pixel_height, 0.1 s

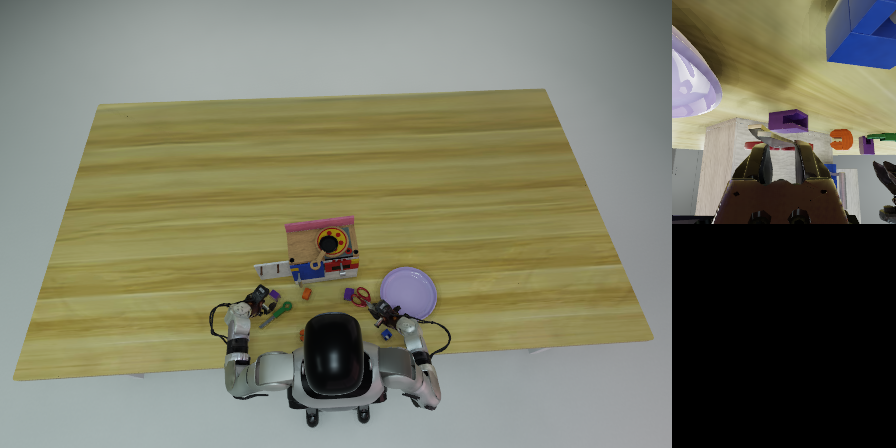R 107 1245 335, -62 56 56, -66 2 -75, 15. L -240 1236 364, 38 76 53, -81 0 58, 53. Camera 1299, -1 89 46, 100 1 0

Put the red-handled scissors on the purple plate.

R391298060505544504485 L268299063500500500499
